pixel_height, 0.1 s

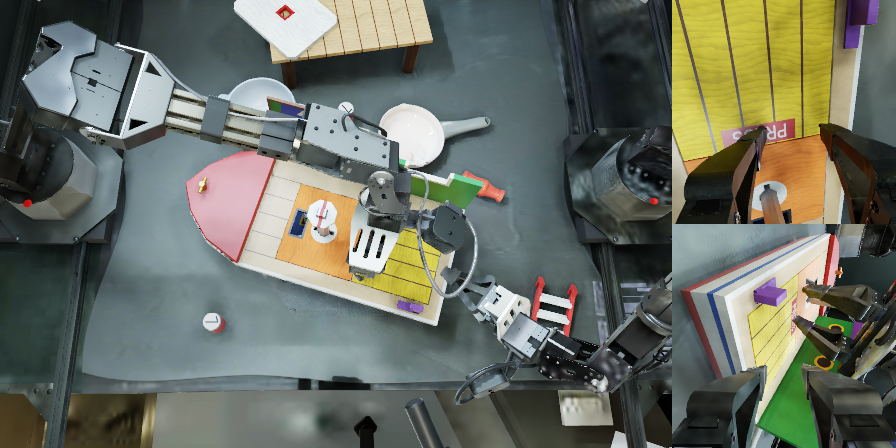R 171 722 143, -71 39 58, -40 -91 13, 27. L 55 745 182, 3 96 -27, -27 -25 -93, 41. Camera 825, 1 95 30, 100 -1 0

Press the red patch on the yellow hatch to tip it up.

R451279103500500500499 L365258068500501502501
